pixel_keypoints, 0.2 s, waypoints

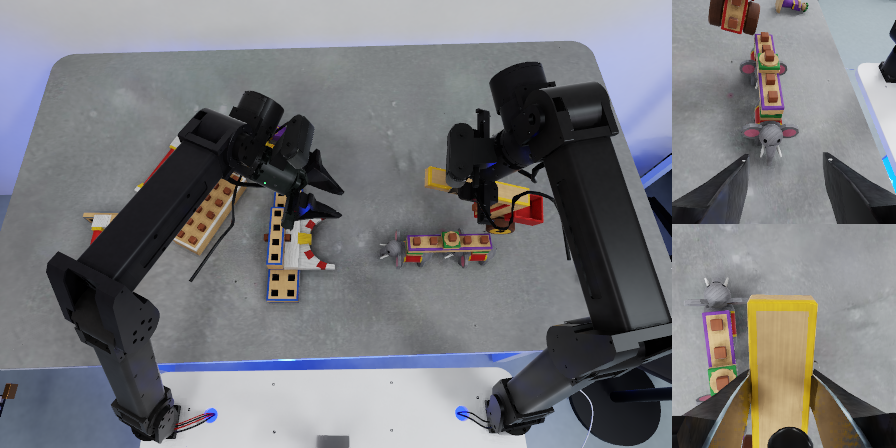R 190 -68 683, -31 22 93, 9 -96 25, 31. L -2 -36 703, 81 39 44, -10 83 -55, 44. Camera 847, 0 -41 -91

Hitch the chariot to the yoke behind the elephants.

R667415545628468546628451535 L435419500497494498501443502
